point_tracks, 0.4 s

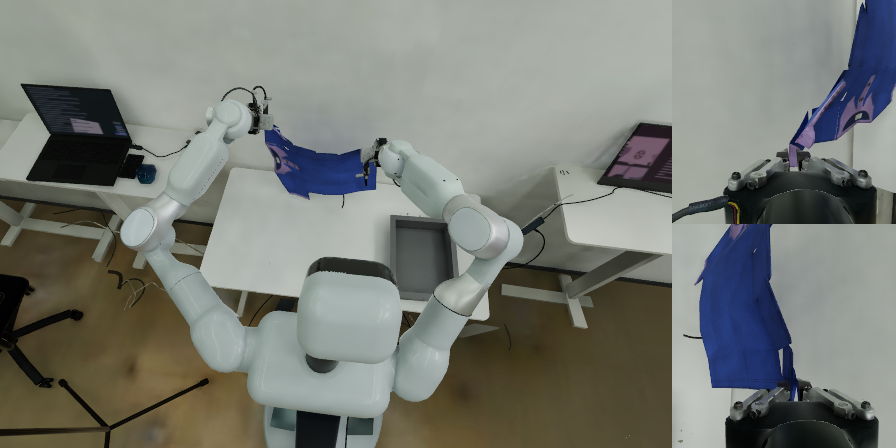R 131 -258 1283, -14 -28 95, 10 -96 -27, 12. L -250 -353 1237, 7 -27 96, -11 95 28, 10. Camera 1466, 2 -47 -88
0: (382.9, 153.1, 1.170)
1: (373.2, 154.1, 1.288)
2: (374.4, 144.9, 1.279)
10: (250.9, 118.6, 1.122)
11: (261.1, 123.2, 1.241)
12: (261.6, 113.9, 1.232)

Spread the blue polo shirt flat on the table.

0: (383.5, 139.6, 1.207)
1: (374.3, 140.3, 1.323)
2: (375.0, 134.6, 1.318)
10: (256.6, 105.7, 1.159)
11: (266.0, 110.0, 1.277)
12: (266.3, 104.0, 1.271)
